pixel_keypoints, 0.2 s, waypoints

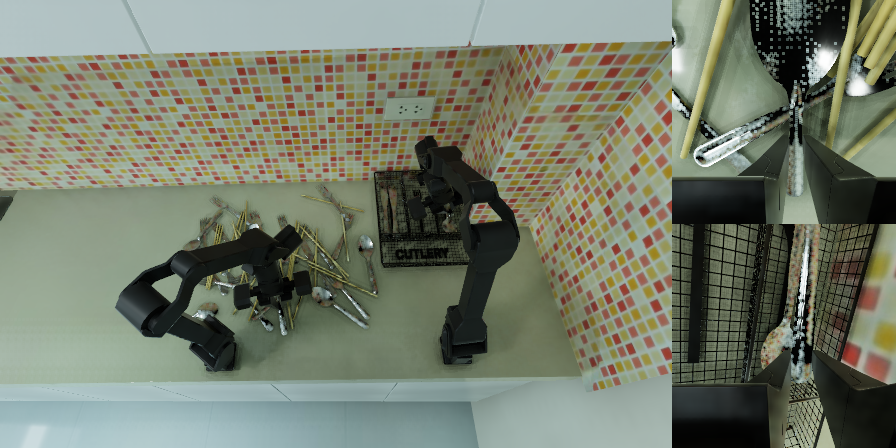R 312 -41 987, 43 40 81, 88 -38 -28, 11. L -148 210 913, 8 70 71, 97 -21 10, 8. Camera 896, -3 -53 -84

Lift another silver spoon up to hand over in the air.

R602447504607480501613476504 L434576490446617490439620490
